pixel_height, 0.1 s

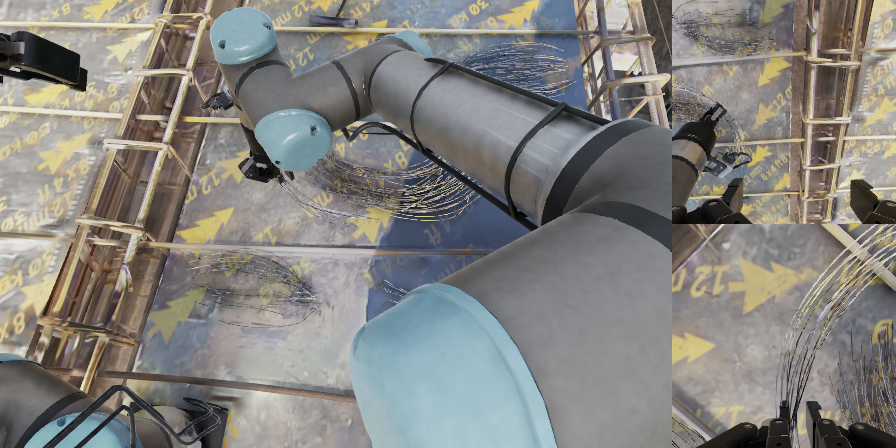R -131 682 410, 0 100 -1, 79 1 61, 17. L -326 344 335, 4 89 46, -99 -3 14, 87. Camera 767, -5 91 42, 100 6 0

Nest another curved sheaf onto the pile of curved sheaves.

R283174091500500500483
